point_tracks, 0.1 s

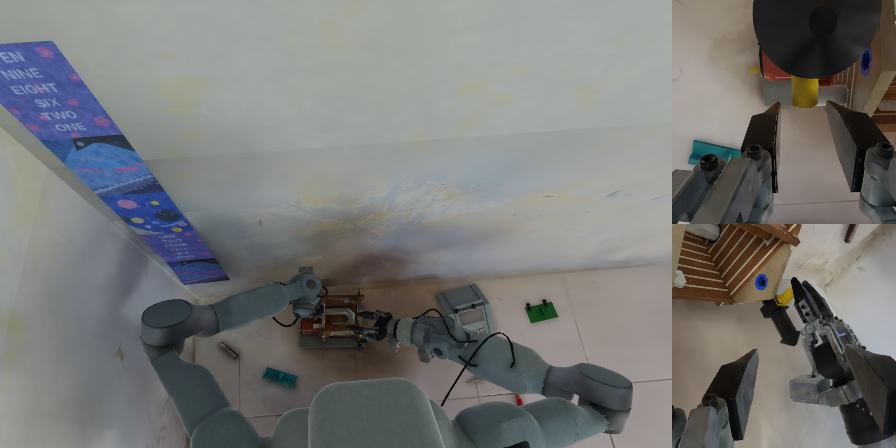R 55 292 1305, -81 -4 59, -52 50 -69, 56. L -84 306 1403, 0 45 89, 100 -1 1, 27. Camera 1572, -1 -41 -91
0: (389.2, 327.8, 1.235)
1: (360.2, 312.5, 1.331)
2: (347.9, 329.0, 1.279)
10: (308.2, 307.9, 1.296)
11: (317.5, 318.2, 1.403)
12: (302.9, 318.4, 1.402)

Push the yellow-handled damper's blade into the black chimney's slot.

0: (389.2, 328.0, 1.235)
1: (360.2, 312.5, 1.331)
2: (347.8, 329.1, 1.279)
10: (308.2, 309.8, 1.293)
11: (313.4, 320.0, 1.400)
12: (307.2, 320.1, 1.400)
